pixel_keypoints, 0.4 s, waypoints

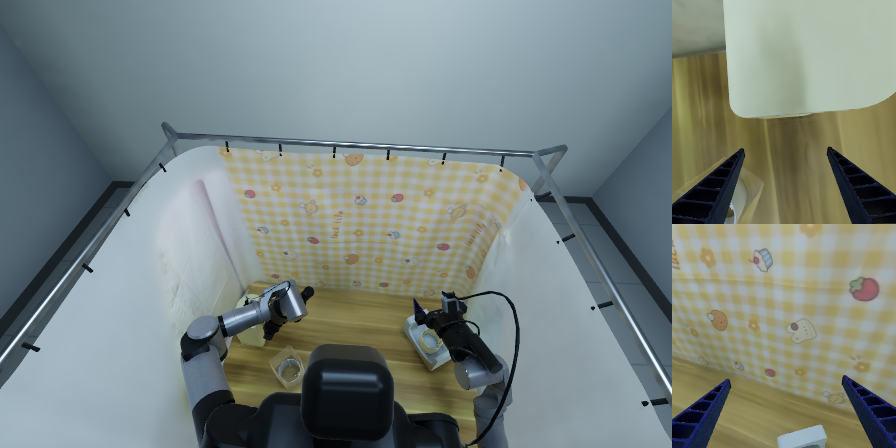R 316 247 1017, -24 -53 82, 97 -19 16, 103. L -258 388 1155, -46 51 73, 22 -73 65, 81. Camera 1278, 1 -66 -75

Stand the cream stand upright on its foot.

L440638502433636496426669501
